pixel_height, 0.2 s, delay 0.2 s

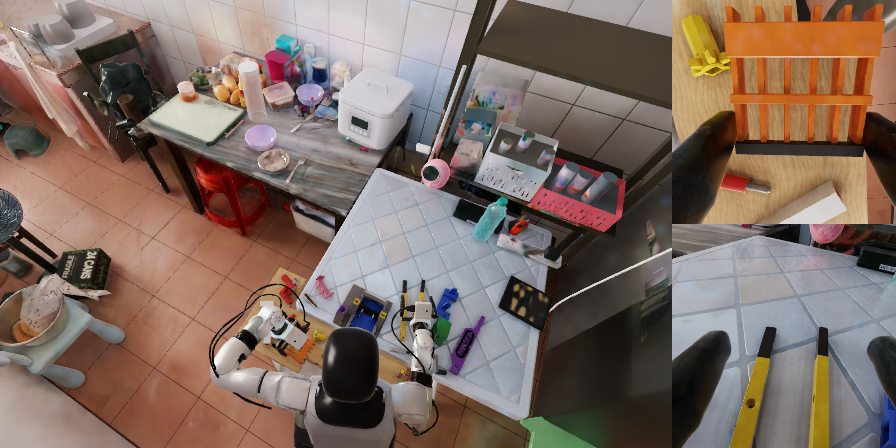R 291 1110 471, 9 21 97, 99 -7 -7, 83. L -118 1139 329, 29 93 -21, -56 -1 -83, 73. Camera 1199, 1 82 57, 100 -2 0

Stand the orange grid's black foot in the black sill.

R415299144498478520500 L309344085480491480459
